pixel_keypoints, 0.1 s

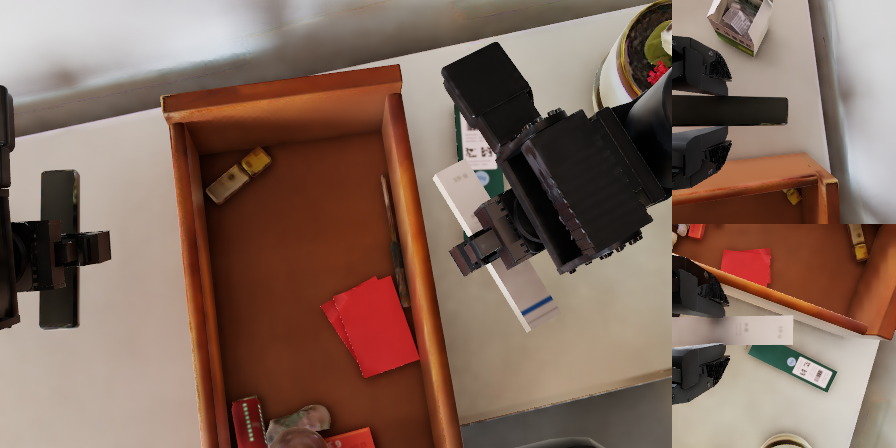R 150 16 835, -5 17 98, 88 -46 13, 28. L -258 23 833, -2 -2 100, 100 -7 2, 34. Camera 976, 0 -26 -97

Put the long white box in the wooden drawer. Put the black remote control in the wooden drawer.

R693494500639544500677512499 L180548500247535500201539500
